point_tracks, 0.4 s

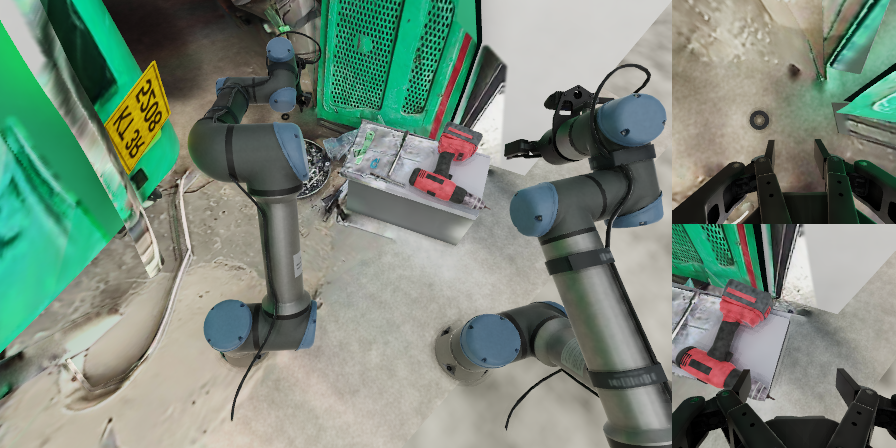R 440 -155 828, 3 -2 100, 100 6 -3, 88. L -149 -422 1316, 3 22 98, 99 12 -5, 43. Camera 1068, 0 -45 -89
0: (559.0, 146.0, 0.708)
1: (504.6, 155.1, 0.830)
2: (552.2, 157.8, 0.827)
10: (290.0, 88.7, 1.199)
11: (303.6, 108.8, 1.314)
12: (286.4, 107.0, 1.317)

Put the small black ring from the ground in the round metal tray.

10: (277.9, 92.5, 1.241)
11: (292.0, 110.9, 1.358)
12: (275.3, 109.4, 1.360)
